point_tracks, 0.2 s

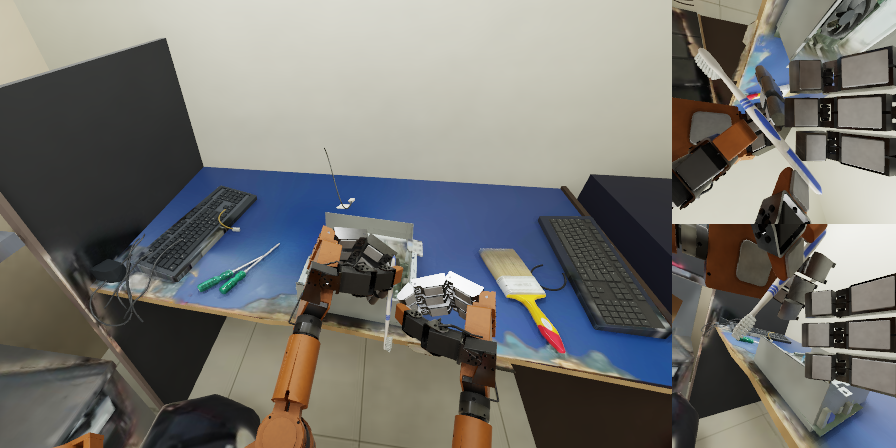R 120 147 573, -95 -8 30, -29 -5 -95, 34, tips -132 -56 129, -135 -96 128, -111 -122 125, -89 -147 113. L 107 87 561, 95 29 -7, 7 -2 100, 11, tips -136 68 120, -117 89 117, -83 104 113, -61 129 102. Base. Camera 679, -1 -78 -62
0: (475.4, 317.2, 0.537)
1: (404.3, 303.2, 0.599)
2: (401.5, 309.1, 0.547)
3: (-0.132, -0.056, 0.129)
4: (-0.135, -0.096, 0.128)
5: (-0.111, -0.122, 0.125)
6: (-0.089, -0.147, 0.113)
10: (331.7, 253.3, 0.568)
11: (395.9, 272.3, 0.576)
12: (398.0, 275.4, 0.545)
13: (-0.136, 0.068, 0.120)
14: (-0.117, 0.089, 0.117)
15: (-0.083, 0.104, 0.113)
16: (-0.061, 0.129, 0.102)
base: (0.000, 0.000, 0.000)

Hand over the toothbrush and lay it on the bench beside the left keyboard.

0: (491.0, 320.3, 0.532)
1: (417.9, 305.4, 0.594)
2: (416.2, 311.6, 0.543)
4: (-0.136, -0.097, 0.128)
5: (-0.111, -0.122, 0.126)
6: (-0.090, -0.149, 0.113)
10: (322.0, 250.5, 0.573)
11: (384.7, 271.7, 0.583)
12: (386.6, 274.6, 0.553)
14: (-0.118, 0.090, 0.117)
